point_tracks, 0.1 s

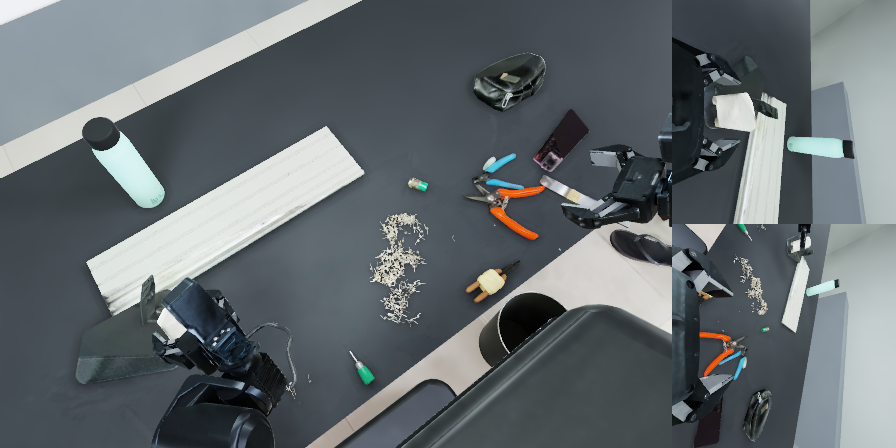R 369 -67 712, -67 -19 71, 57 -75 34, 107. L -246 149 716, -69 -19 70, 63 -63 45, 84. Camera 821, 0 -41 -91
0: (657.8, 192.3, 0.627)
1: (552.1, 211.6, 0.691)
2: (583.2, 154.1, 0.734)
10: (220.1, 345.9, 0.632)
11: (206.7, 294.5, 0.739)
12: (155.4, 341.7, 0.692)

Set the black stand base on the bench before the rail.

10: (211.9, 340.1, 0.643)
11: (198.3, 290.4, 0.749)
12: (148.5, 336.2, 0.702)
